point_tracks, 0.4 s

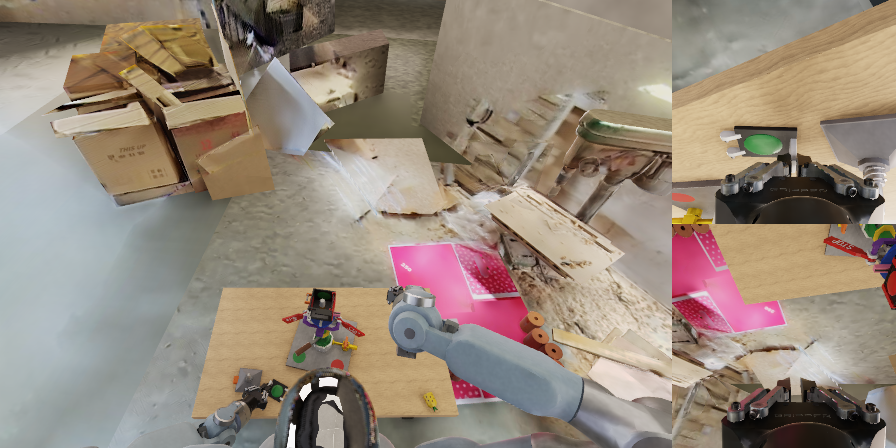R 181 173 901, 12 -4 99, -98 -14 12, 12. L -242 588 1227, 30 1 95, -90 -34 28, 7. Camera 1676, 2 -68 -74
0: (407.3, 300.2, 0.782)
1: (409.4, 289.3, 0.899)
2: (397.3, 287.4, 0.903)
10: (252.1, 401.3, 1.112)
11: (266.6, 383.3, 1.231)
12: (272.8, 386.8, 1.223)

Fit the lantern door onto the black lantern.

0: (407.3, 300.3, 0.782)
1: (409.4, 289.3, 0.899)
2: (397.3, 287.4, 0.903)
10: (246.1, 396.1, 1.065)
11: (262.4, 380.0, 1.182)
12: (267.3, 382.1, 1.176)
